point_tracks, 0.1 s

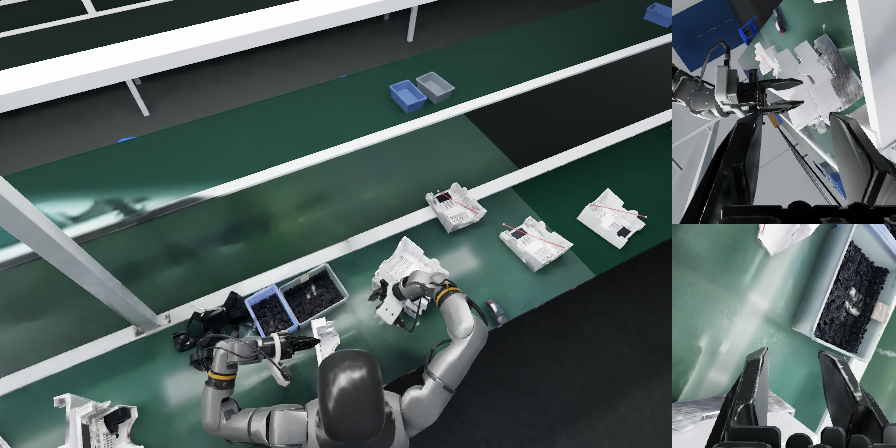R 110 221 1051, -54 42 73, -72 -68 -13, 29. L -58 292 936, 90 0 43, -42 22 88, 37. Camera 1154, -2 -57 -82
0: (403.7, 290.2, 0.963)
1: (381.2, 308.6, 1.054)
2: (368.9, 297.1, 1.047)
10: (265.6, 347.9, 0.884)
11: (308.9, 340.3, 0.961)
12: (317.2, 341.5, 0.910)

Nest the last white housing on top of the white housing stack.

0: (398.9, 293.6, 0.984)
1: (371.4, 317.5, 1.050)
2: (361.8, 302.0, 1.055)
10: (254.4, 351.3, 0.892)
11: (299.3, 338.3, 0.965)
12: (303.1, 331.1, 0.918)
